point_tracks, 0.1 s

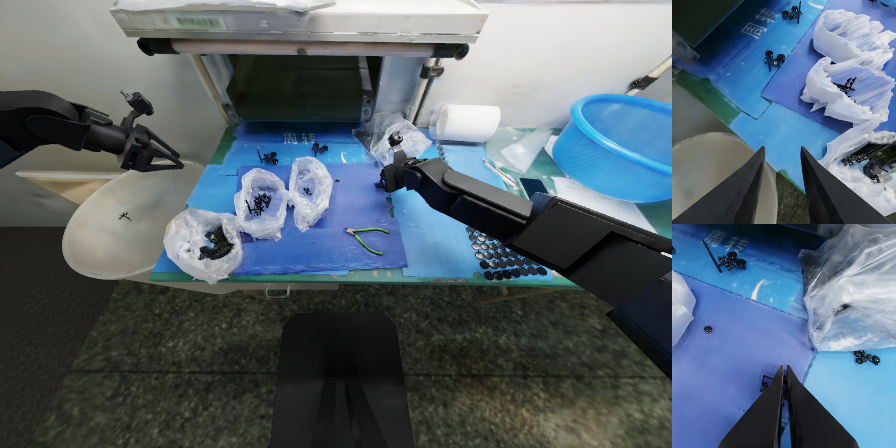R 146 -149 574, -33 -23 92, 89 -39 22, 4. L -391 -157 459, 46 11 88, 59 71 -39, 39. Base. Camera 469, 0 -49 -87
0: (410.8, 174.8, 0.464)
1: (380.4, 176.6, 0.572)
2: (387.0, 174.0, 0.577)
10: (98.1, 133.7, 0.353)
11: (178.7, 167.0, 0.447)
12: (172.6, 153.0, 0.470)
base: (0.000, 0.000, 0.000)

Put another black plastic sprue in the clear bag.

0: (411.1, 170.0, 0.451)
1: (380.2, 173.4, 0.559)
2: (385.8, 171.1, 0.563)
10: (98.2, 133.7, 0.353)
11: (178.8, 167.0, 0.447)
12: (172.7, 152.9, 0.470)
